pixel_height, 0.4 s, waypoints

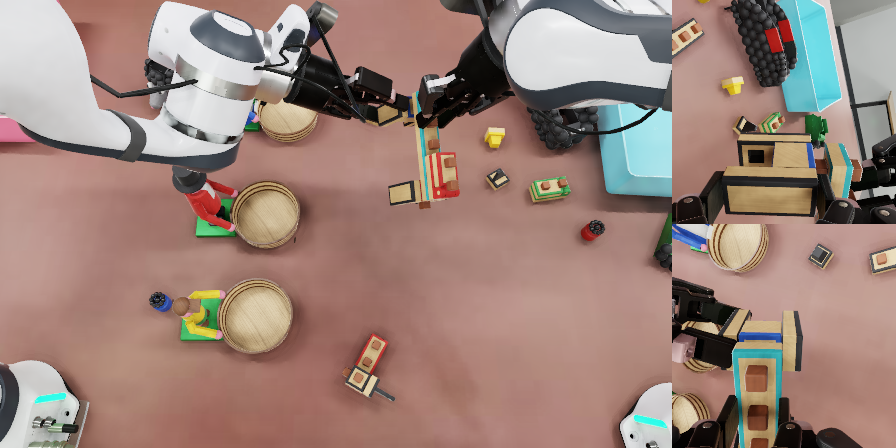R 128 630 406, -40 92 0, 89 39 24, 31. L 71 667 447, 88 48 -3, 45 -85 -27, 63. Camera 896, -2 93 36, 100 2 0

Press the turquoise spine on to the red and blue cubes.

R434119266500500499470 L393110232499499500459
